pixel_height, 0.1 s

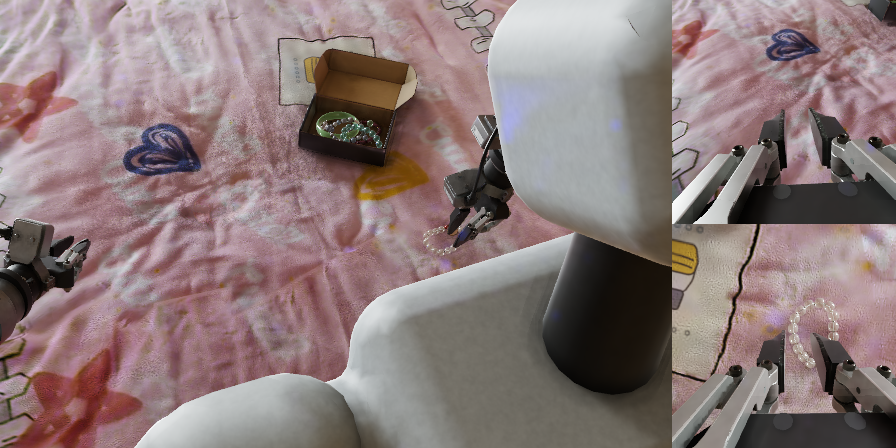R 177 980 609, -32 94 -12, -35 0 94, 24. L -365 887 542, 15 62 77, 98 0 -20, 19. Camera 1021, -1 84 54, 100 1 0

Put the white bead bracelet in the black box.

R453242029500499500501 L078243134500500500502
